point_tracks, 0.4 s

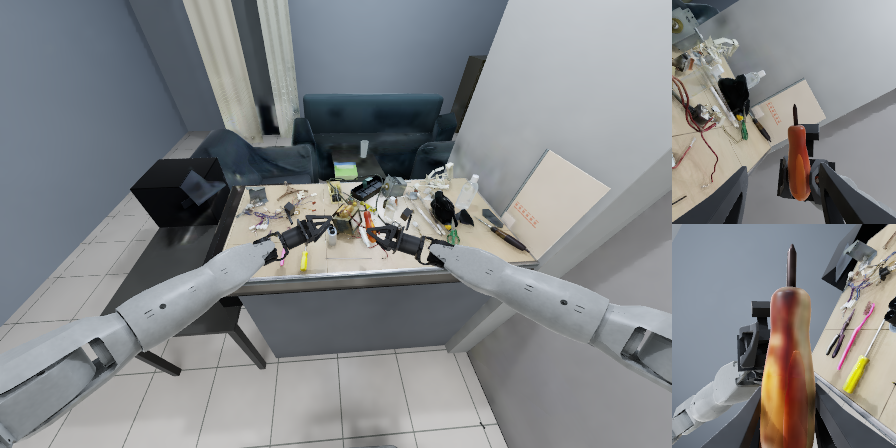R 106 26 703, -93 -30 20, 11 30 95, 31. L -26 -7 714, 87 -42 27, 15 -30 -94, 47. Base. Head -3 45. Camera 704, 0 -71 -70
0: (409.2, 244.6, 0.679)
1: (370.7, 230.0, 0.679)
2: (370.1, 234.4, 0.727)
10: (292.5, 238.3, 0.682)
11: (328.8, 218.2, 0.683)
12: (326.4, 224.8, 0.746)
base: (0.000, 0.000, 0.000)
head: (-0.046, 0.778)

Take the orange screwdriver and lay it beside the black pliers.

0: (398.2, 247.0, 0.684)
1: (360.6, 232.6, 0.691)
2: (360.2, 234.2, 0.710)
10: (298.9, 242.7, 0.684)
11: (334.2, 221.0, 0.676)
12: (332.8, 227.3, 0.741)
